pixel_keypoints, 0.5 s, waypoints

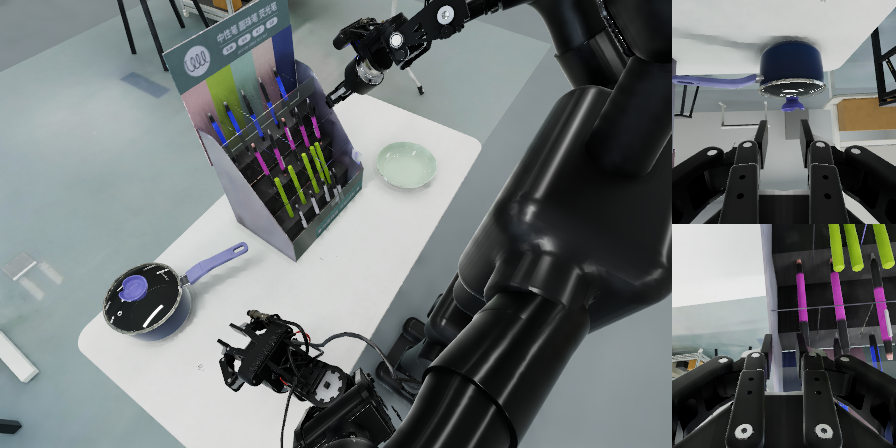R -6 -309 879, -48 11 87, -66 61 -44, 23. L -194 206 644, -76 -10 65, -52 69 -50, 30. Camera 860, 0 -55 -84

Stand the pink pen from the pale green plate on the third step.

R591295618562306598551316594
